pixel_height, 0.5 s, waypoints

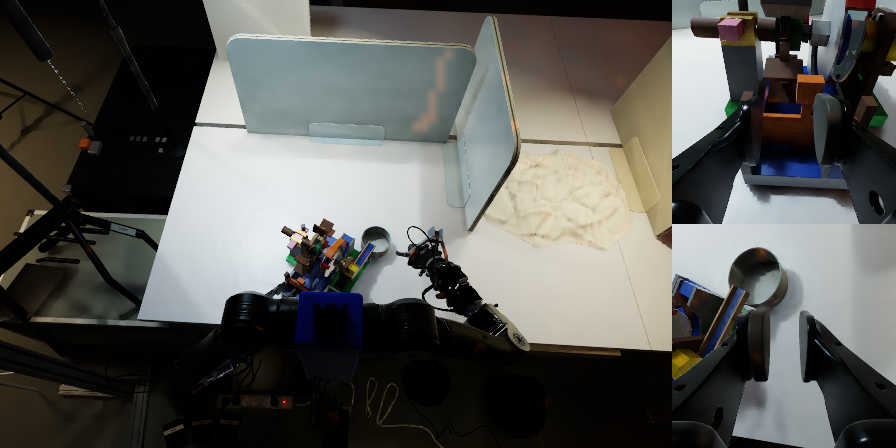R 243 1072 503, -17 71 69, 95 30 -7, 20. L -132 1164 415, 51 6 86, 86 -1 -51, 36. Camera 1278, 1 88 48, 100 -1 0

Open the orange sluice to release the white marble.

R430260243518489505501 L293293101507502498501
